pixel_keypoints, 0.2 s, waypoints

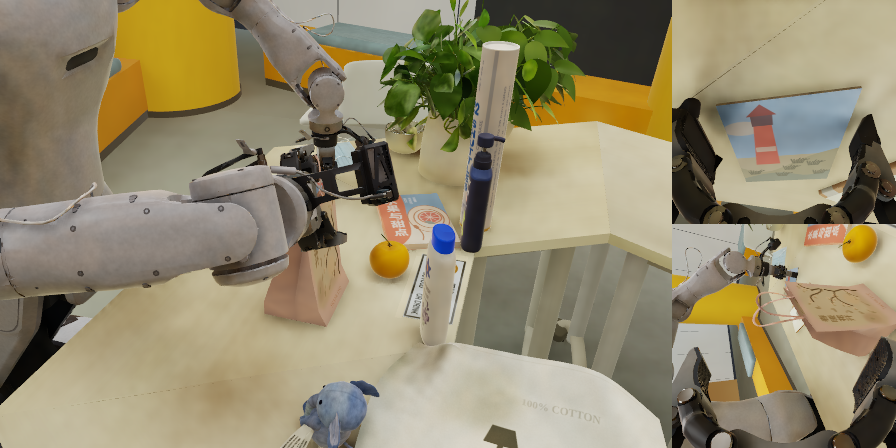R -20 -40 769, 28 -17 94, 23 97 11, 121. L -25 -92 1425, 0 86 51, 13 51 -85, 110. Camera 656, 0 -86 -51

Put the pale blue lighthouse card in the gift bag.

R452475500472378500497532500 L490378501493466498486428503
